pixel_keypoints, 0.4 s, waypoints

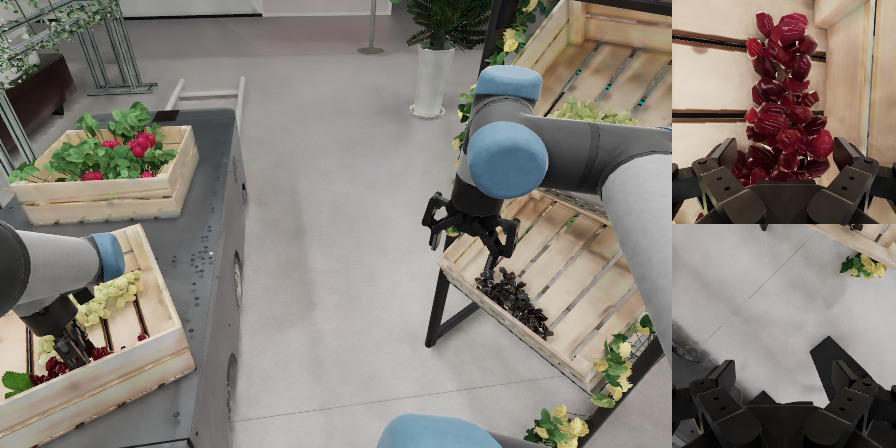R 211 53 671, -2 79 61, 82 36 -44, 85. L -470 271 767, 33 85 42, 53 20 -82, 85. Camera 738, 0 -80 -61

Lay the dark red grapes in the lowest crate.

R640458500 L226649510265741506263698511
